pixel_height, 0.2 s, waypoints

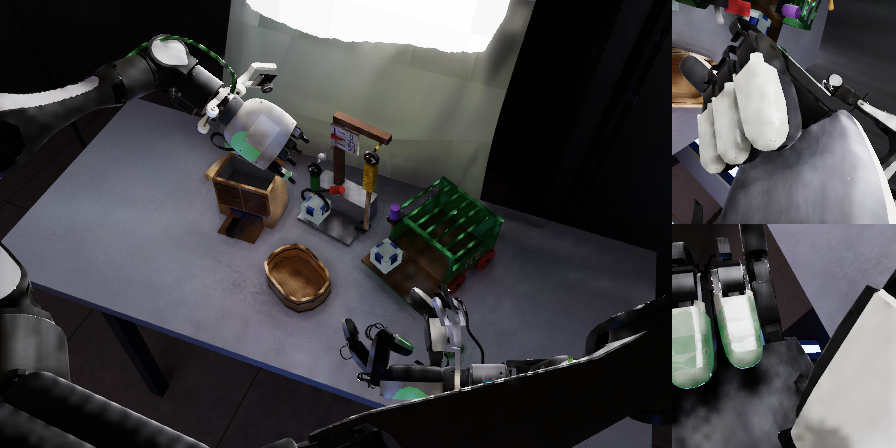R 64 744 439, -34 18 92, 92 -13 37, 89, tips 27 131 78, 29 18 88, 26 77 6, 42 73 -5, 58 70 -17. L -113 702 706, -3 99 11, 83 9 -55, 44, tips 17 -103 74, 21 -38 89, 10 -74 11, 26 -74 1, 43 -74 -10. Camera 880, 0 77 63, 100 0 0

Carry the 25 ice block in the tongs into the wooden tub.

R381312136500500500506t500499500i500501500 L274165179500502499507t500500500i500500500
